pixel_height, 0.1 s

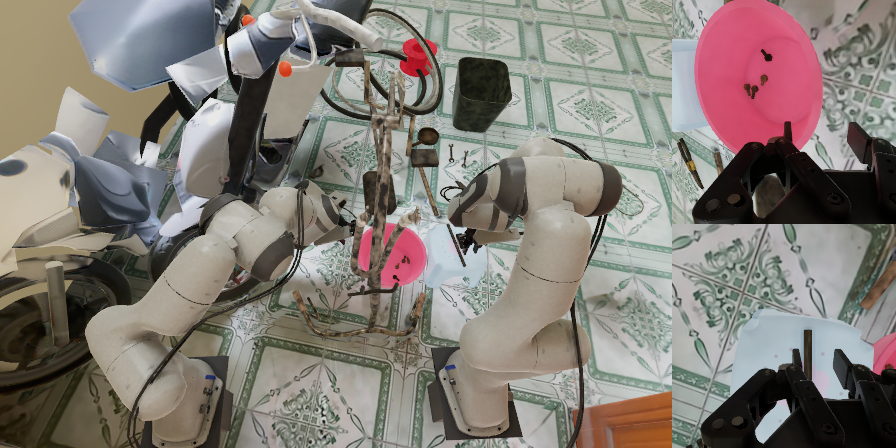R 494 1187 628, 2 98 -20, -99 -1 -16, 36. L 69 1230 693, 49 87 -5, -87 49 0, 57. Camera 1424, 1 85 53, 100 -1 0

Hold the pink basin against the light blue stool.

R471252247498499499499 L348240203499501502499
